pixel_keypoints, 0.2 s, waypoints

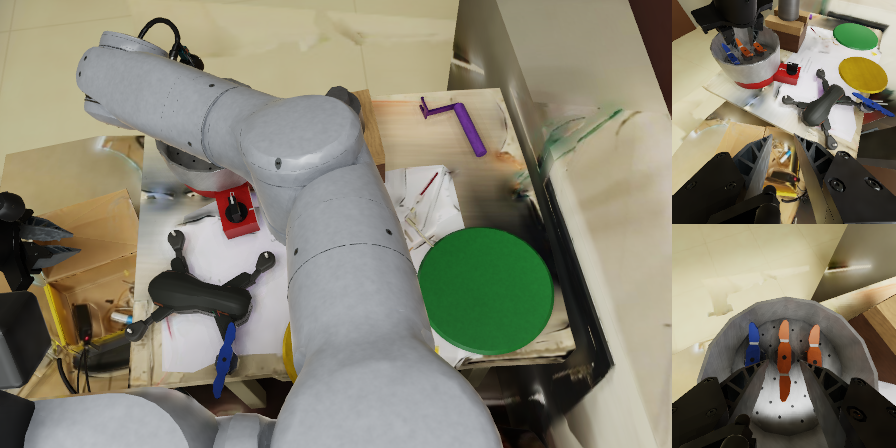R -191 -156 976, 22 4 97, 94 27 -23, 37. L -357 30 844, 54 6 84, 54 74 -40, 26. Camera 876, -7 -43 -90

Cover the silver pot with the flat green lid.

R340292453362317458394329459 L145528500241555499226512501
